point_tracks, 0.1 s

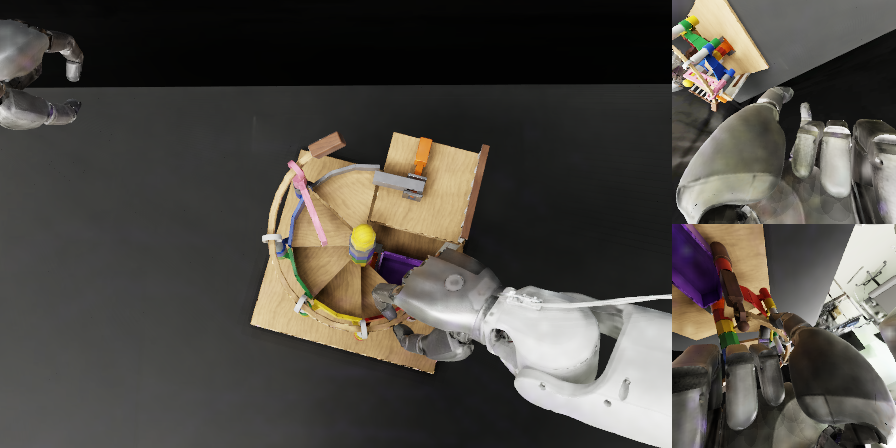R 67 117 886, -36 34 87, 43 89 -17, 6, tips -43 -87 191, -41 -98 190, -26 -77 96, -8 -80 90, 10 -86 79. L -292 -148 826, 26 17 95, -10 -97 20, 23, tips -46 79 193, -44 109 193, -25 79 99, -6 81 93, 14 87 84. Camera 1030, 0 -20 -98
0: (441.1, 297.1, 0.782)
1: (387.4, 313.1, 0.888)
2: (396.9, 332.8, 0.884)
3: (-0.043, -0.087, 0.191)
4: (-0.041, -0.098, 0.190)
5: (-0.026, -0.077, 0.096)
6: (-0.008, -0.080, 0.090)
7: (0.010, -0.086, 0.079)
10: (-3.1, 47.1, 0.712)
11: (71.8, 72.2, 0.830)
12: (72.7, 108.3, 0.822)
13: (-0.046, 0.079, 0.193)
14: (-0.044, 0.109, 0.193)
15: (-0.025, 0.079, 0.099)
16: (-0.006, 0.081, 0.093)
17: (0.014, 0.087, 0.084)

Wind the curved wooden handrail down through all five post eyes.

0: (443.5, 293.9, 0.784)
1: (391.0, 313.7, 0.889)
2: (398.9, 328.8, 0.886)
10: (-2.8, 47.2, 0.712)
11: (71.9, 71.2, 0.831)
12: (72.9, 109.4, 0.821)
